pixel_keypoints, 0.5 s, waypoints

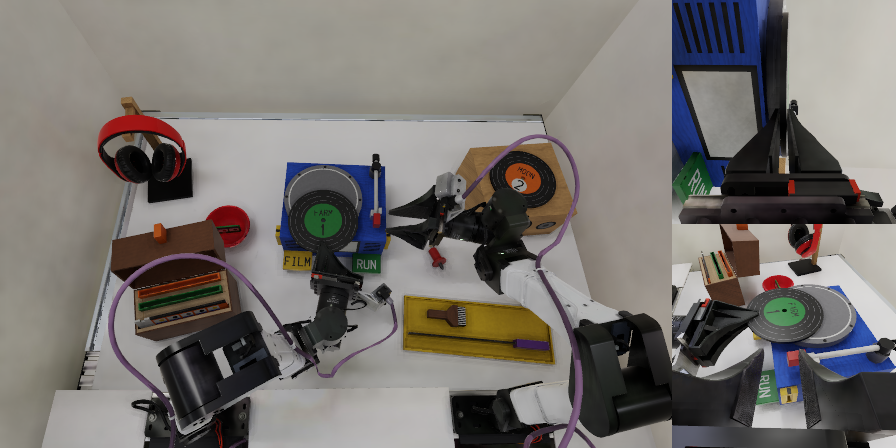R 112 -7 753, -98 -19 10, 22 -89 40, 36. L -21 50 803, 18 -87 45, 3 -45 -89, 5. Camera 887, 2 -41 -91

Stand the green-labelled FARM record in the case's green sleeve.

R619512499555514500559476500 L474619455487528462487535456
